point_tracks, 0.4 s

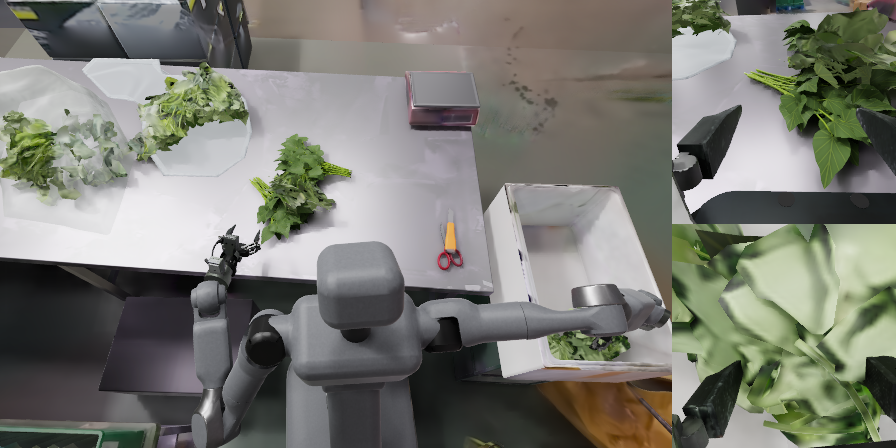R 918 406 1279, 14 56 82, 62 -69 37, 84. L -310 14 1263, 20 -69 70, 98 19 -9, 88. Camera 1251, -1 -47 -88
0: (611.4, 327.5, 1.181)
1: (589.6, 350.4, 1.260)
2: (600.2, 326.8, 1.298)
10: (233.8, 253.6, 1.180)
11: (262.2, 231.1, 1.258)
12: (232.7, 225.1, 1.268)

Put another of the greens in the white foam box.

0: (610.9, 327.8, 1.183)
1: (589.6, 350.2, 1.263)
2: (599.5, 327.9, 1.299)
